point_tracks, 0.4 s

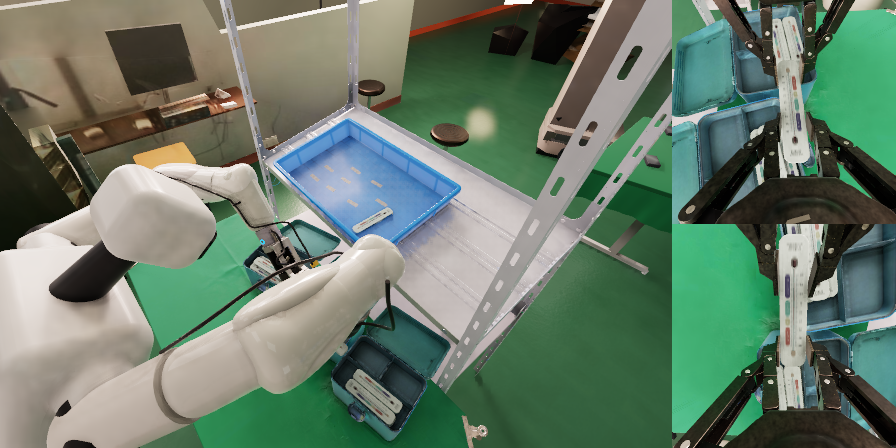R 4 314 876, -14 58 81, 71 -51 49, 30. L -45 276 907, 45 88 17, -75 48 -45, 30. Camera 1047, 0 -69 -72
0: (344.8, 328.5, 0.779)
1: (330.6, 349.8, 0.864)
2: (344.1, 336.8, 0.888)
10: (298.9, 288.1, 0.886)
11: (312.4, 330.9, 0.895)
12: (326.7, 319.5, 0.918)

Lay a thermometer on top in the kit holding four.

0: (344.7, 328.6, 0.779)
1: (332.0, 348.4, 0.866)
2: (342.6, 338.2, 0.886)
10: (298.9, 288.1, 0.887)
11: (310.4, 332.5, 0.892)
12: (328.6, 318.1, 0.921)
